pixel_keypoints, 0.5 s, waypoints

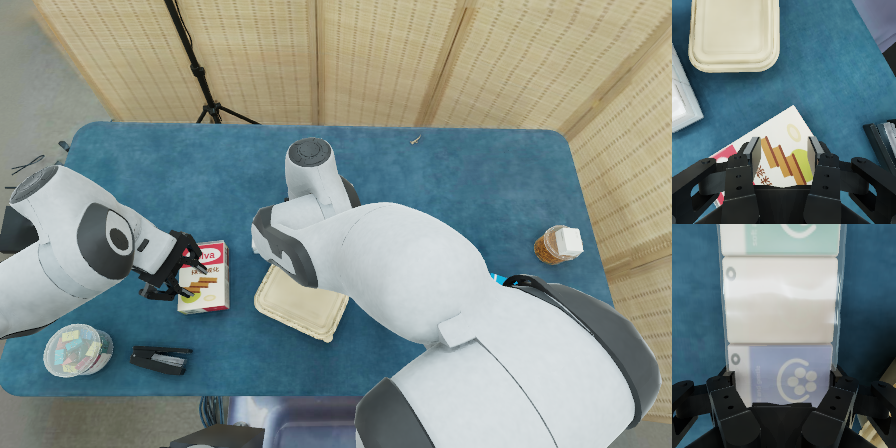R -57 21 867, -5 42 91, 4 91 -42, 67. L -290 114 721, 29 51 81, -41 83 -37, 41. Camera 840, 2 -40 -92

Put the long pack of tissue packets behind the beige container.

R473477512475496502475522522 L316545500348606498367562501
